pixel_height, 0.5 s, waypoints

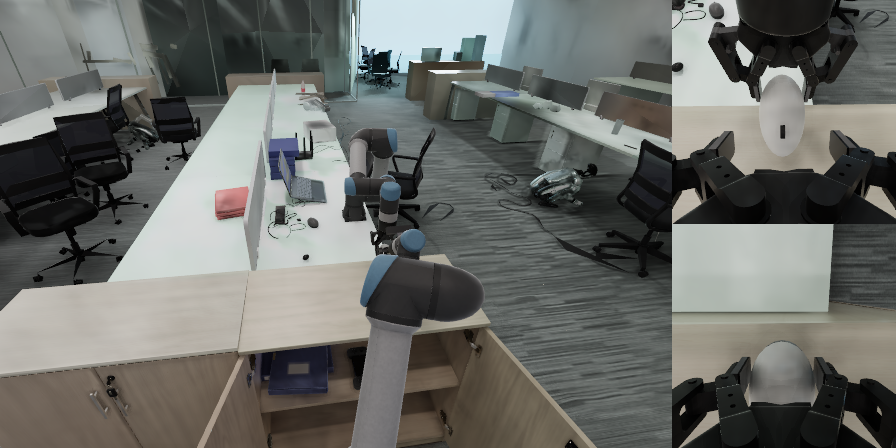R 211 856 1170, -1 100 0, 99 1 12, 56. L 222 810 1079, -9 71 70, 99 0 13, 85. Camera 1342, 0 53 85, 100 0 0

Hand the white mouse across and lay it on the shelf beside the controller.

R386250482500500500460 L391253532500500500501
